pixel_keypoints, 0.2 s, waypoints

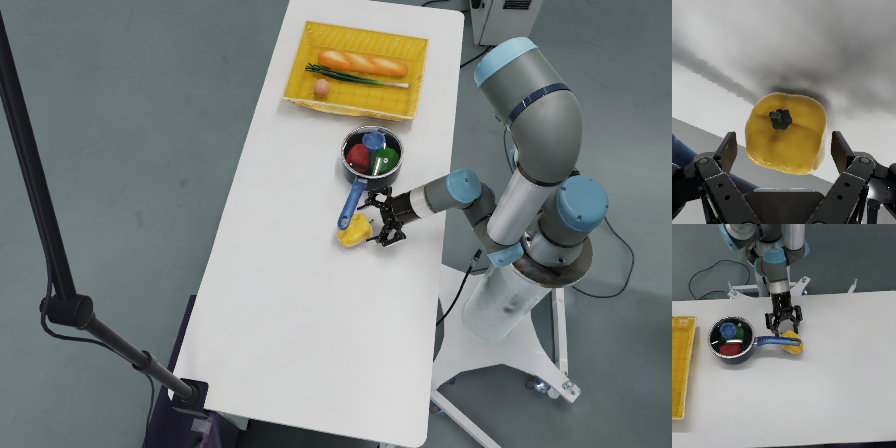R 74 1 1375, -74 30 61, 26 95 -15, 82. Camera 1266, 0 -46 -89

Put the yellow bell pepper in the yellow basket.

R561481506520477506529529507
